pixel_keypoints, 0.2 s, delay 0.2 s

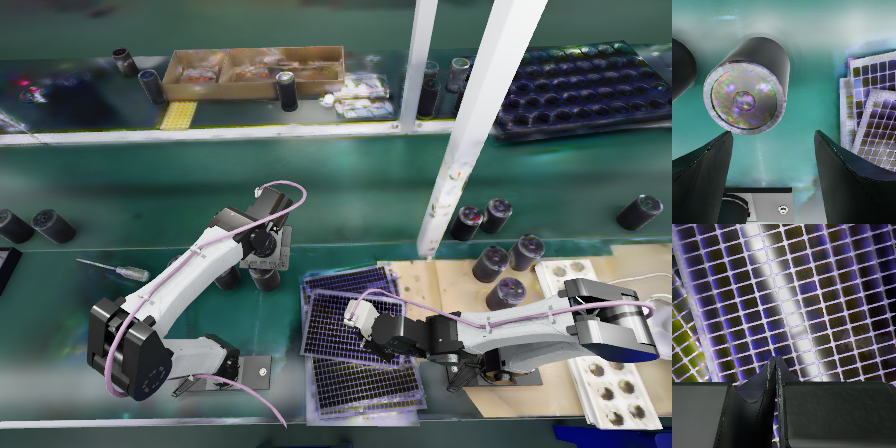R 72 279 841, -64 15 75, 39 -78 49, 0. L -161 97 846, -2 19 98, 100 7 1, 58. Camera 892, -2 -54 -84

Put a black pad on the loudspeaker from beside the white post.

R573688509533684510536672510 L467537519479573495464571499
